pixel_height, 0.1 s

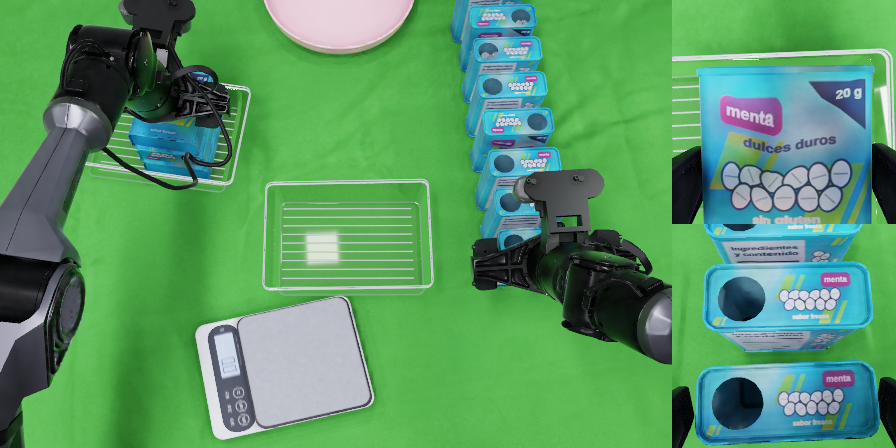R 217 864 332, -3 85 52, 100 -1 6, 99. L -190 856 507, 5 94 34, 98 1 -18, 84. Camera 948, 0 92 39, 100 0 0

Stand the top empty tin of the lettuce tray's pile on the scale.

R535248084500500500501 L174106091500500500488
